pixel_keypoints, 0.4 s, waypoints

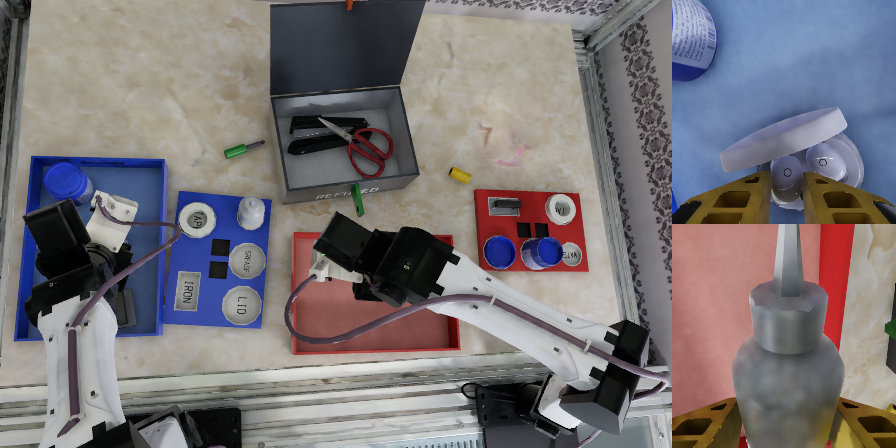R 58 60 787, -6 0 100, 8 -100 0, 41. L -371 38 771, -31 -19 93, 88 32 36, 14. Camera 860, 19 -21 -96

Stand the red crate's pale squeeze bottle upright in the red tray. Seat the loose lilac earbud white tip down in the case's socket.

R609568438574553444578535442 L254568486273538485259532491
